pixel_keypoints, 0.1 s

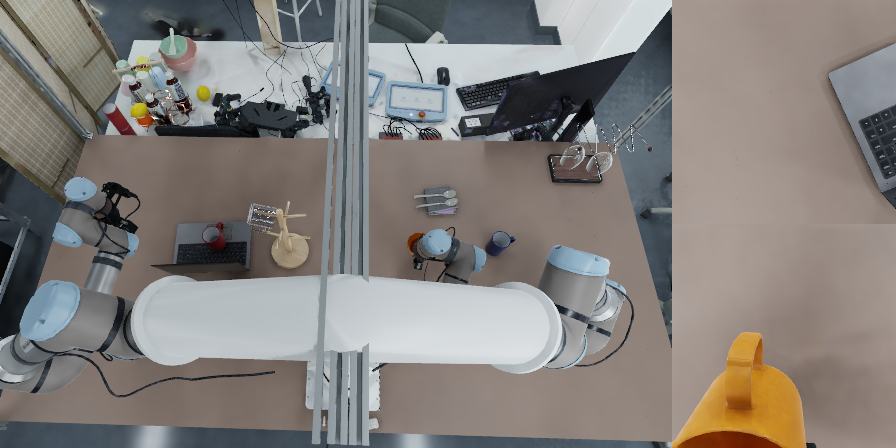R 298 115 1612, -4 20 98, -22 95 -20, 7. L -758 15 1540, -4 37 93, 93 35 -9, 88. Camera 1634, -1 -42 -91

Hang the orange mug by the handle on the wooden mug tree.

R555539494551543494553549495
